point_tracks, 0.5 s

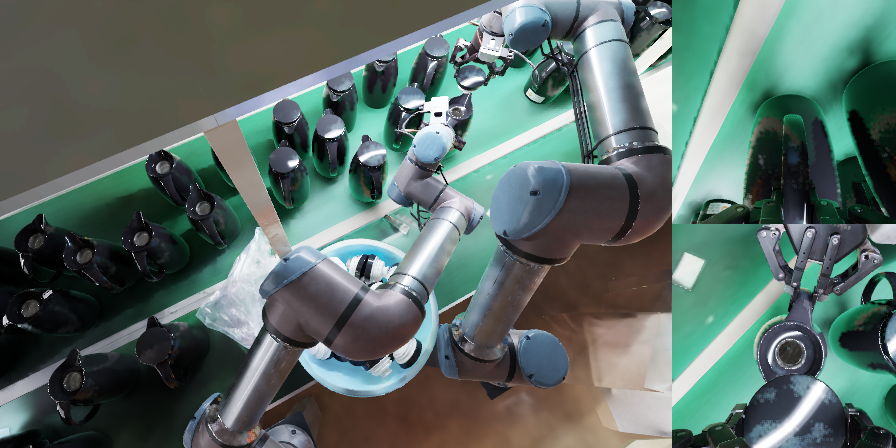R 366 -397 941, 0 34 94, -95 -30 11, 78. L 317 -266 1008, 38 -32 87, -84 -51 18, 19. Camera 1016, 0 -34 -94
0: (488.7, 41.3, 0.828)
1: (488.3, 82.9, 0.935)
2: (452.9, 73.7, 0.946)
10: (440.0, 137.1, 0.903)
11: (438.8, 129.7, 1.011)
12: (450.9, 135.9, 1.004)

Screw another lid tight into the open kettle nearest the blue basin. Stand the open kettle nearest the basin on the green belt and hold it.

0: (480.0, 66.5, 0.844)
1: (477.3, 103.5, 0.952)
2: (448.9, 95.9, 0.961)
10: (440.0, 137.0, 0.903)
11: (441.7, 131.2, 1.009)
12: (448.0, 134.4, 1.006)
